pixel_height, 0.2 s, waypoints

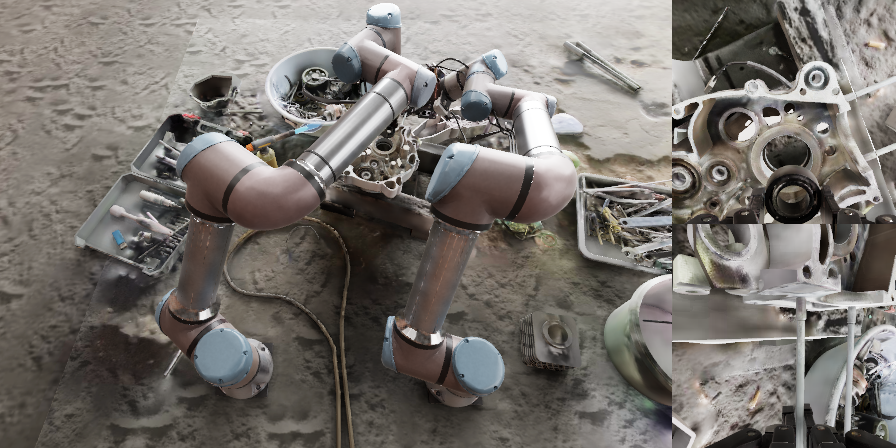R 220 832 885, -63 74 23, -70 -67 25, 8. L 144 753 736, 15 98 -13, 67 0 74, 44. Camera 1028, -1 87 49, 100 1 0

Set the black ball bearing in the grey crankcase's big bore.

R406112196500500500492 L389129271500500500460
